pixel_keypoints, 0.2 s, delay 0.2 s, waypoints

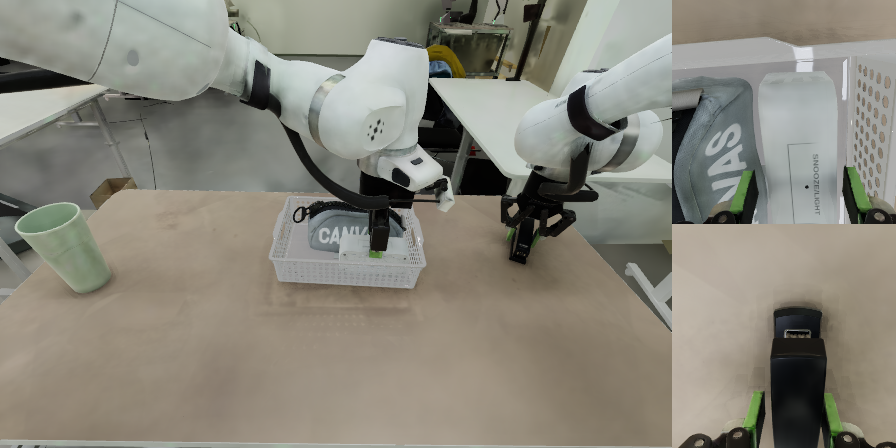R 416 33 702, -2 78 63, 89 30 -35, 40. L 75 38 614, -1 78 63, -6 63 -78, 60. Camera 485, 2 -78 -63

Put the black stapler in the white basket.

R708452496680518487689522506 L541408427535513444534481429
